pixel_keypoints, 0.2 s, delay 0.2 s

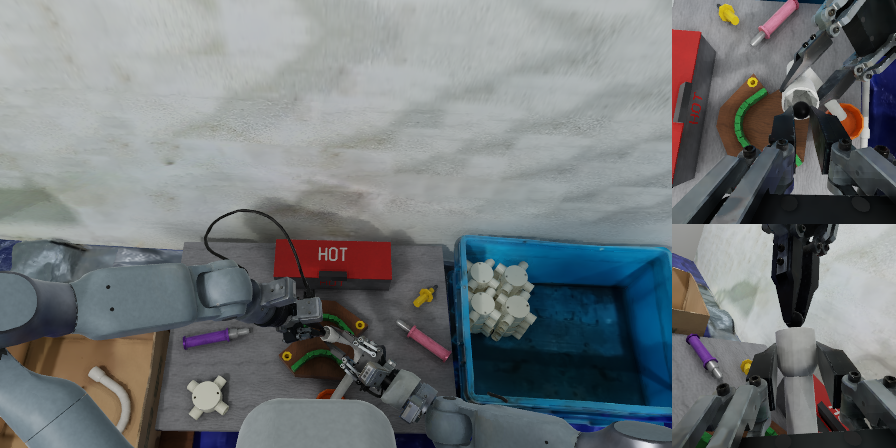R -11 235 1196, -79 -54 28, 54 -84 -10, 31. L -32 223 1175, 53 38 76, 8 87 -49, 13. Camera 1555, 2 -49 -87

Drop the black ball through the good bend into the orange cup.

R541717500493671499497660502 L451638501487677498485644504
